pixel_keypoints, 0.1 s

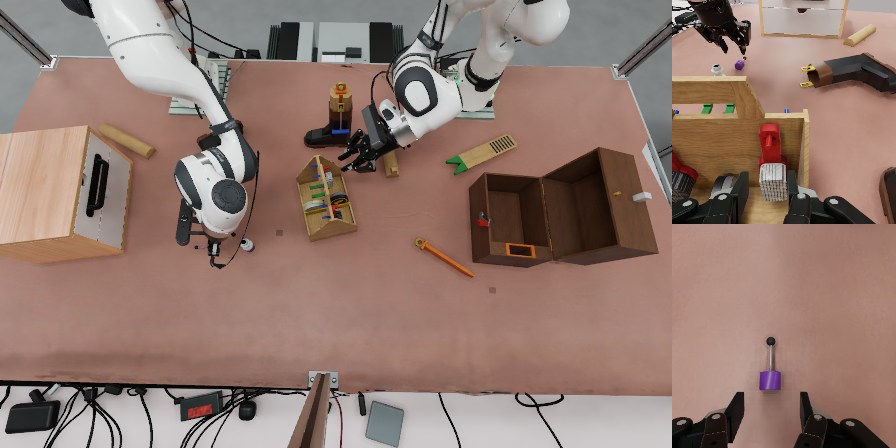R -372 47 893, -46 29 84, -2 -95 32, 51. L 24 -184 892, -79 36 50, -22 -92 31, 36. Camera 936, 0 -32 -95

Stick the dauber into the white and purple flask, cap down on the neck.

R385509512379545509381507511 L543380499507400497510420500
